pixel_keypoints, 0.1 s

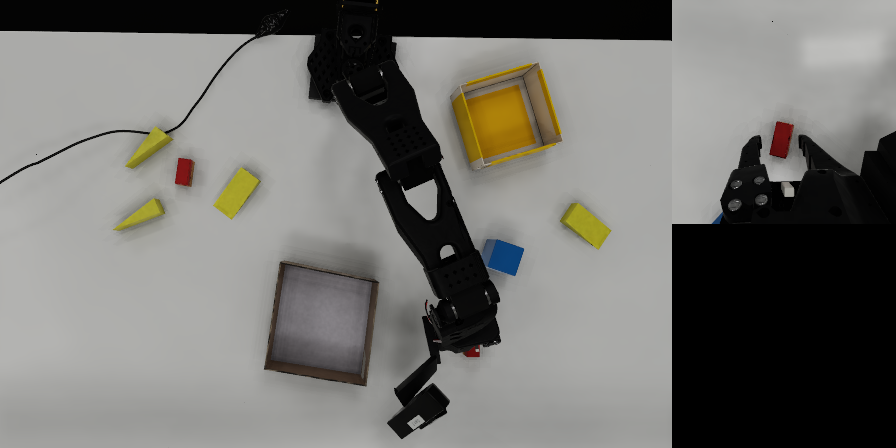R 159 140 708, 18 43 88, -97 21 9, 33. Camera 738, 1 -2 -100

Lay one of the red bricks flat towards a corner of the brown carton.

R638632499656672499616683499
